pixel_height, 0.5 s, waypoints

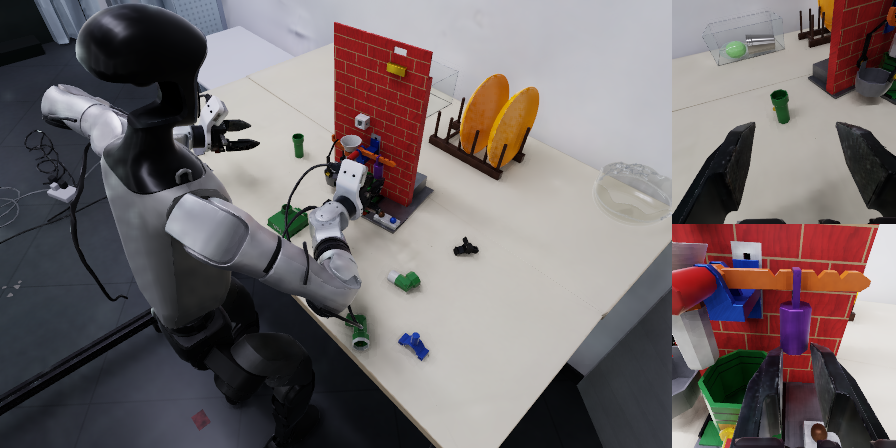R 83 588 701, 60 5 80, 80 -5 -60, 18. L -193 564 832, 85 25 45, 43 14 -89, 59. Camera 683, 0 72 70, 100 0 0

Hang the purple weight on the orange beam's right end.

R374185078502500504482 L251134120500500500501
